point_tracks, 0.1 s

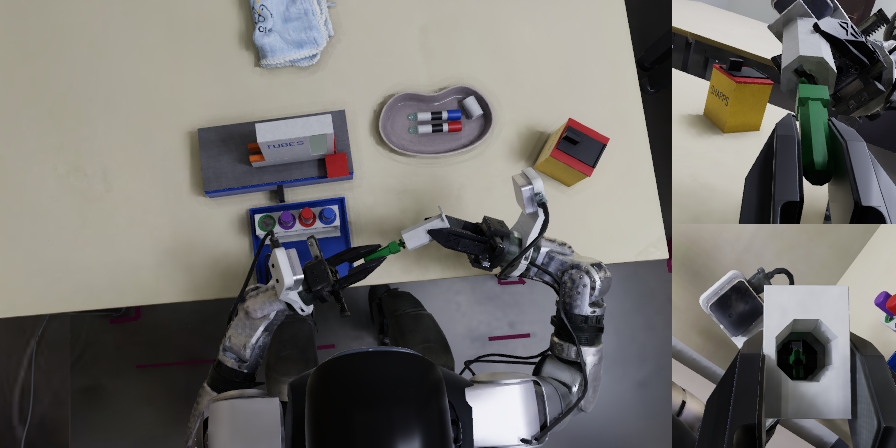R 126 9 758, -95 -26 -16, -3 -44 90, 26. L 52 41 772, 90 -41 -16, 34 88 -34, 11. Camera 921, 0 -15 -99
0: (518.7, 254.7, 0.778)
1: (437.3, 239.3, 0.738)
2: (430.9, 223.2, 0.779)
10: (294.6, 292.0, 0.792)
11: (380.4, 266.5, 0.767)
12: (371.7, 245.0, 0.777)

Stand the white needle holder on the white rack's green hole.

0: (518.6, 254.6, 0.778)
1: (435.5, 234.6, 0.750)
2: (432.7, 227.6, 0.768)
10: (295.1, 290.8, 0.789)
11: (379.8, 261.4, 0.767)
12: (374.1, 247.6, 0.774)
